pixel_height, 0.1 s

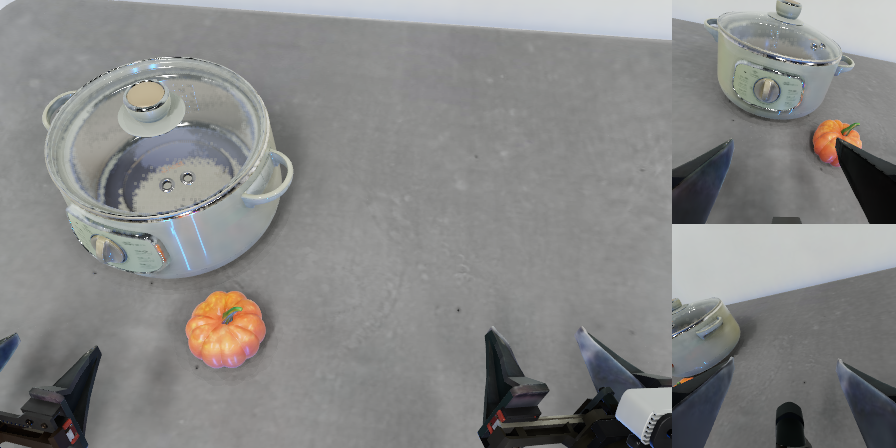R 168 448 184, -23 23 94, 93 34 15, 87. L -252 486 191, 31 37 88, 94 -24 -24, 87. Camera 604, 0 83 56, 100 0 0

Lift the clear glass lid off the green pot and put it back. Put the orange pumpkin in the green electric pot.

R507319165501496497500 L059349122498500503500
